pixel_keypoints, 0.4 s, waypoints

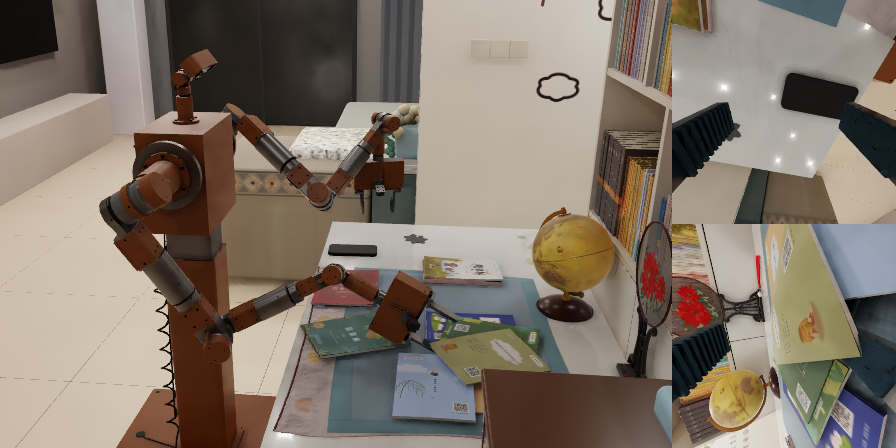R 251 255 1657, 87 47 -14, -38 82 44, 88. L 132 -50 2251, 1 94 35, -99 5 -13, 88. Base. Head 0 52. Camera 877, 0 -94 -34

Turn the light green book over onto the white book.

R557623502612620497597681497 L542423500526478500556475500 B500500500
